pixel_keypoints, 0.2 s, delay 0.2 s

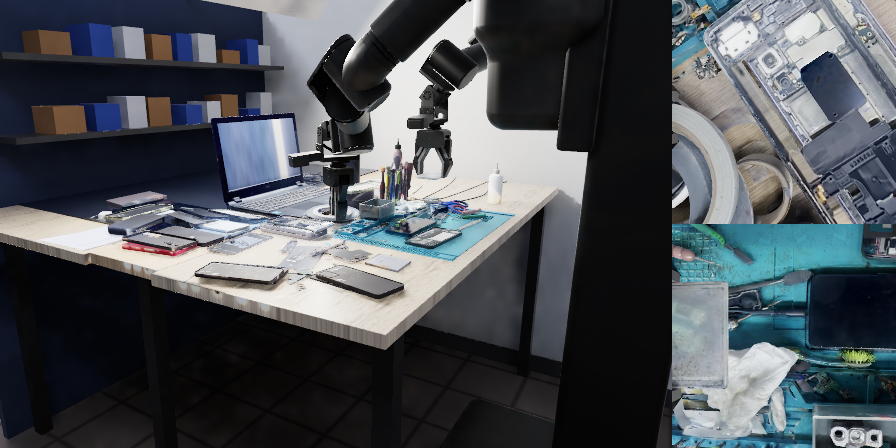R 267 -140 1427, 1 97 25, -84 -13 53, 63. L 6 -28 1333, 0 97 26, -38 -24 89, 20. Camera 352, 0 -97 -26

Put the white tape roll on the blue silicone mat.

R597360500609427502583423499 L501393490499462485503465495
